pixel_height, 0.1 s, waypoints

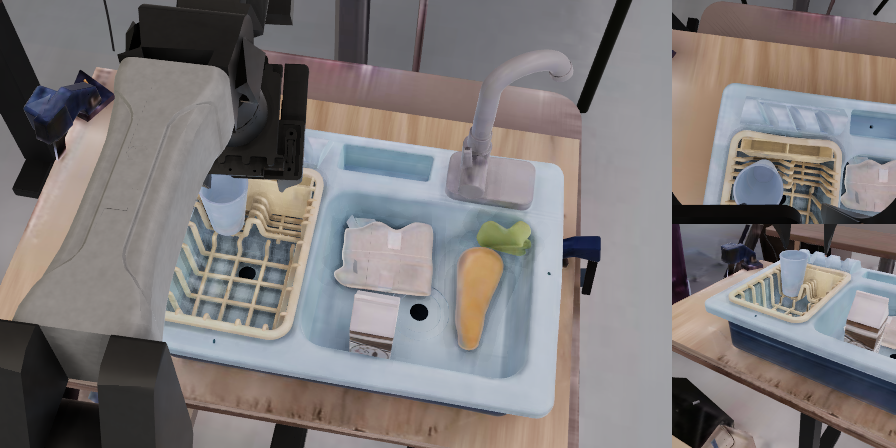R -84 639 433, 3 90 43, 100 0 -6, 65. Camera 786, 0 85 52, 100 0 0

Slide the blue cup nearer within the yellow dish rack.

R219185159502503501499
